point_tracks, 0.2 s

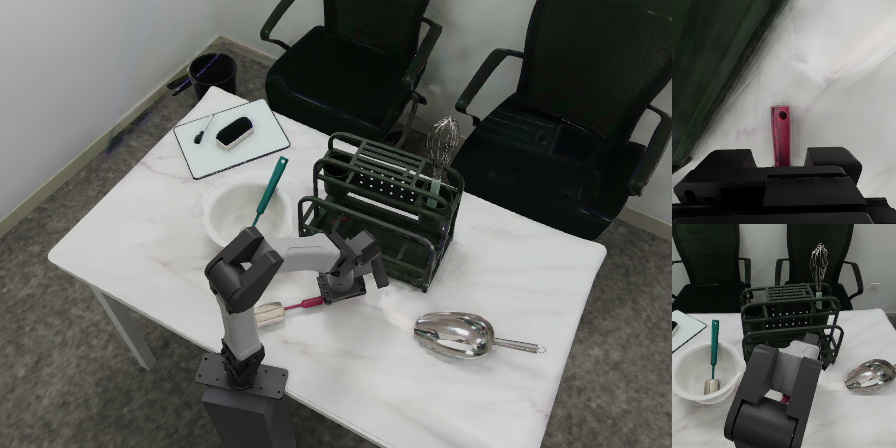R -26 178 1460, 5 42 91, 28 87 -42, 17. Camera 1302, 0 -59 -81
0: (321.4, 281.8, 1.351)
1: (322.7, 291.5, 1.467)
2: (327.0, 305.9, 1.452)

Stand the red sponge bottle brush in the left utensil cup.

0: (319.0, 269.6, 1.312)
1: (323.6, 287.9, 1.421)
2: (324.8, 295.8, 1.411)
